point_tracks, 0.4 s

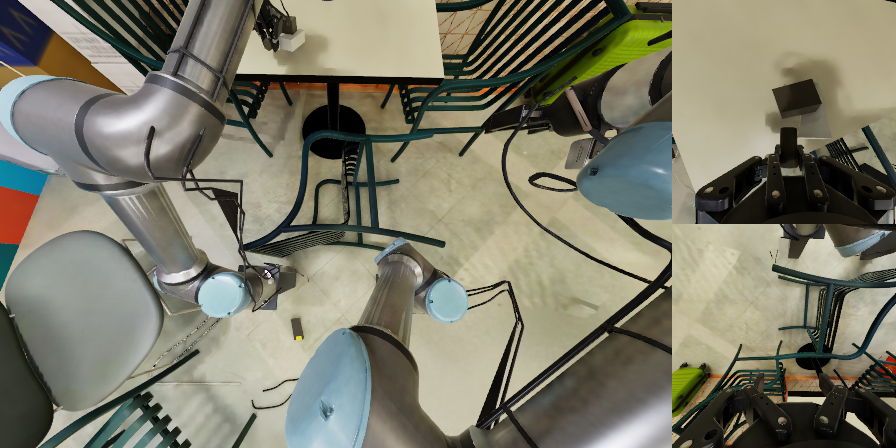R 367 -204 402, 1 -25 97, -100 -1 0, 88. L -206 -565 590, 3 18 98, 89 43 -11, 29. Camera 1250, -1 -23 -97
0: (577.3, 109.8, 0.286)
1: (533.1, 128.9, 0.402)
2: (482.6, 128.7, 0.402)
10: (252.5, -9.4, 0.472)
11: (277.2, 46.7, 0.587)
12: (263.8, 41.5, 0.592)

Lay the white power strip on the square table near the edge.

0: (577.3, 109.8, 0.286)
1: (533.2, 128.9, 0.402)
2: (482.6, 128.7, 0.402)
10: (255.1, 1.0, 0.489)
11: (274.8, 51.8, 0.606)
12: (269.4, 49.7, 0.608)
